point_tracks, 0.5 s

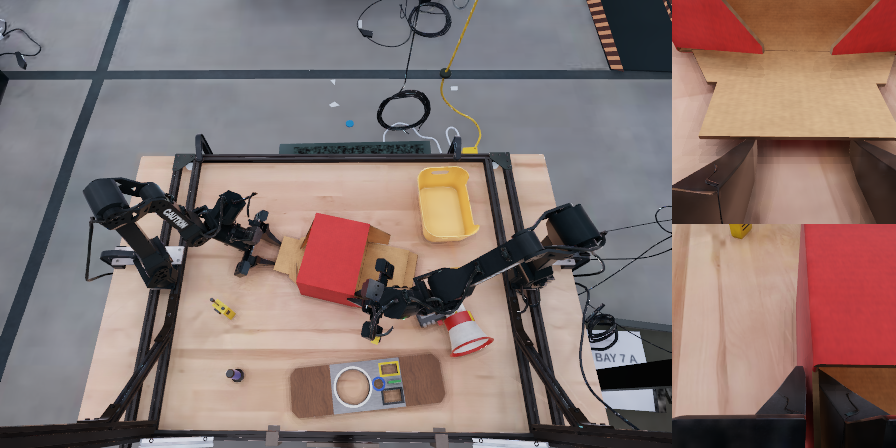R 40 175 955, -77 7 63, 24 -89 39, 2. L -160 80 1087, 82 41 41, -24 88 -40, 50. Camera 1032, -2 -41 -91
0: (396.9, 300.5, 0.879)
1: (351.8, 302.8, 0.951)
2: (353.9, 293.7, 0.960)
10: (235.4, 236.2, 1.038)
11: (272.4, 265.9, 1.073)
12: (280.2, 242.1, 1.101)

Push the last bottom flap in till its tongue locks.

0: (396.9, 300.5, 0.879)
1: (351.9, 302.3, 0.951)
2: (353.7, 294.2, 0.959)
10: (246.5, 233.5, 0.998)
11: (285.7, 263.8, 1.028)
12: (293.3, 239.1, 1.056)
